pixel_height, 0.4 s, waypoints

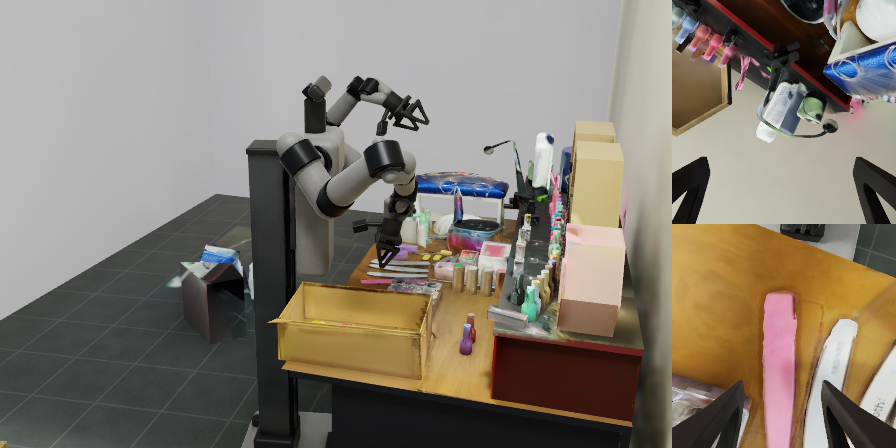R 133 822 1940, -23 97 0, -2 0 100, 48. L 260 481 2212, 79 61 -7, -24 41 88, 89. Base. Camera 890, 0 34 94, 100 0 0

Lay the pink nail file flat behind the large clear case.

R377279015500499501501 L420124409500500500499 B500500500
